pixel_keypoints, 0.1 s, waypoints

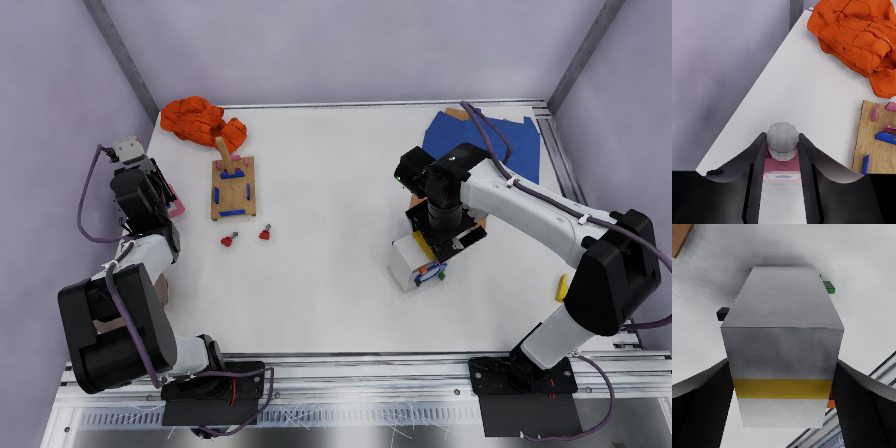R 191 41 818, 24 37 90, 46 77 -44, 70. L -401 -92 867, -42 -63 65, 90 -39 21, 25. Camera 855, -2 -50 -86

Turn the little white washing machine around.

R591498503579503505608562498 L324490510320434501311439508
